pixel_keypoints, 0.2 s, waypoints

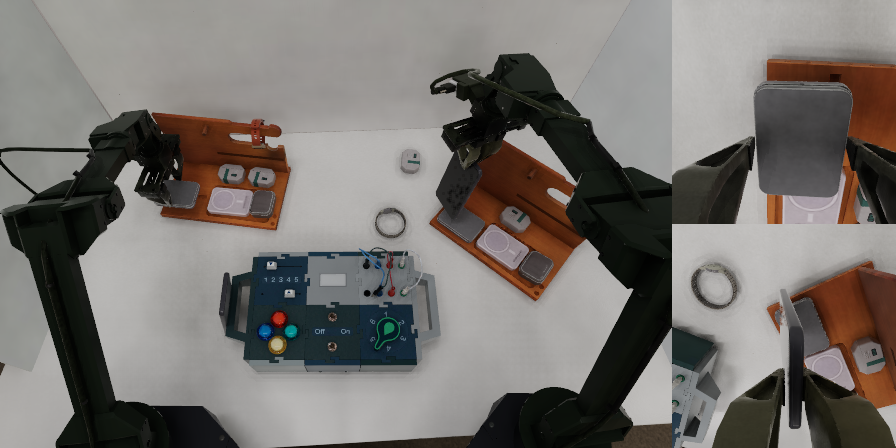R 250 -115 803, -3 49 87, 92 -33 21, 9. L -352 -72 946, 2 51 86, 10 -86 50, 62. Camera 871, -2 -46 -89

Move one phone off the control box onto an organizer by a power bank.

R674326507646399506654394505 L326400518351432513341471520
